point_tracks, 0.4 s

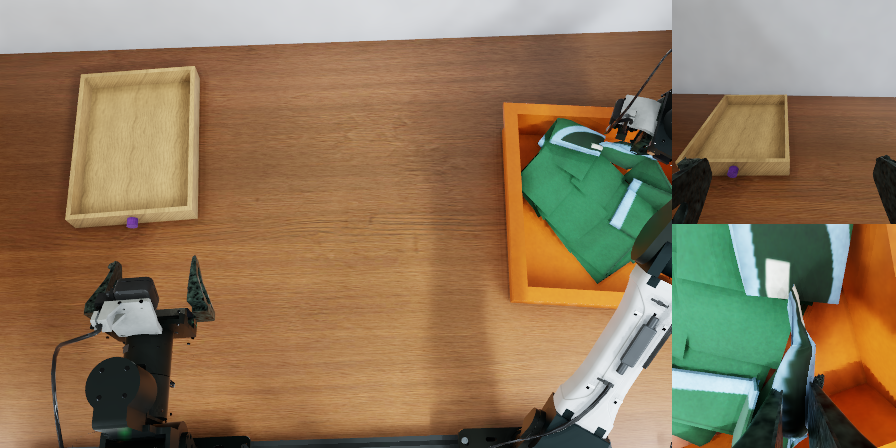R 485 -124 904, -19 20 96, 40 -88 26, 11. L -238 58 747, -5 -90 44, 100 -7 -2, 101. Camera 903, -2 -37 -93
0: (698.8, 118.5, 0.789)
1: (635.9, 155.0, 0.900)
2: (641.1, 138.4, 0.908)
10: (147.7, 359.0, 0.694)
11: (201.5, 265.1, 0.746)
12: (111.1, 271.3, 0.748)

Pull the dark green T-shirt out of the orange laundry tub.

0: (697.9, 124.8, 0.771)
1: (631.7, 158.0, 0.883)
2: (637.1, 148.7, 0.889)
10: (147.7, 358.9, 0.694)
11: (201.5, 265.1, 0.745)
12: (111.0, 271.2, 0.748)
